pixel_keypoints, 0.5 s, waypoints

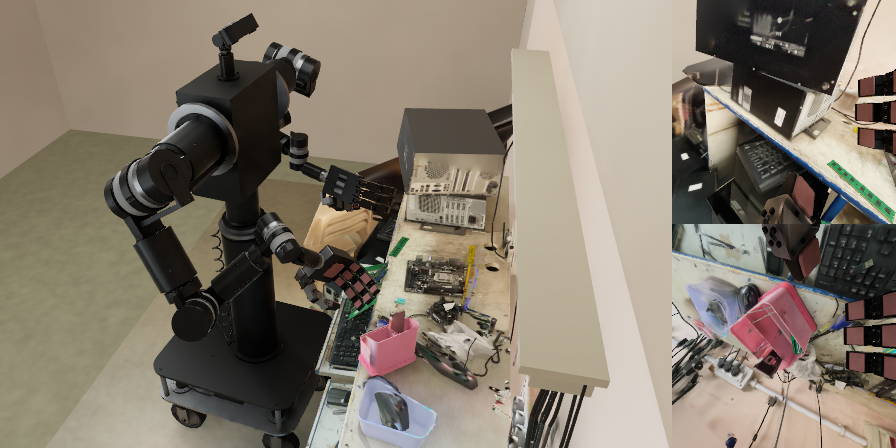R 30 242 1774, -9 87 48, 95 -8 31, 80, tips -29 90 162, -4 172 196, -9 197 172, -8 215 143. L 115 -80 2239, 34 92 19, -92 30 24, 97, tips -30 -94 162, 14 -197 199, 7 -221 174, 7 -240 143. Camera 1323, 0 -83 -56

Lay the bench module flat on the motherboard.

R503612503468631518503637527t497498502i529521518m530523517r529523516 L528450490517499480545496494t500500500
